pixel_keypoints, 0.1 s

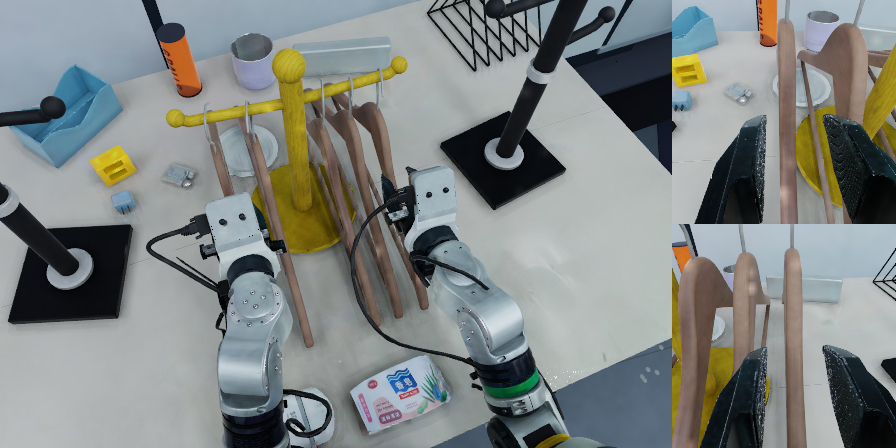R 81 -61 668, -31 -74 59, 95 -26 18, 31. L -125 -16 626, -30 -64 71, 95 -29 14, 30. Camera 697, 0 -50 -86

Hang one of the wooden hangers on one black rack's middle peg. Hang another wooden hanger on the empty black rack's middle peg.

R598528508543431508575418507 L414578510415468509379483510
